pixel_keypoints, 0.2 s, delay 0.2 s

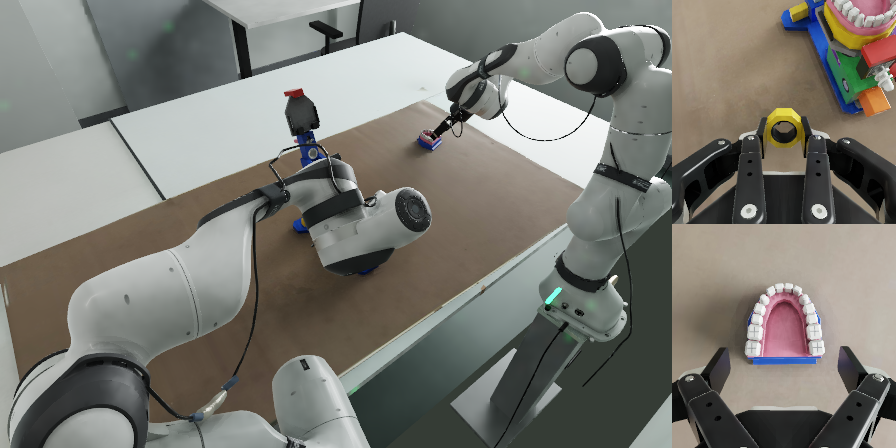R 368 -327 1485, -39 40 83, 63 -54 55, 87. L 0 64 919, -34 25 91, 93 -8 37, 34. Camera 868, 0 -71 -70

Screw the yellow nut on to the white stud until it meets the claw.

R622334500593376498610355502 L565535504538532495530533507
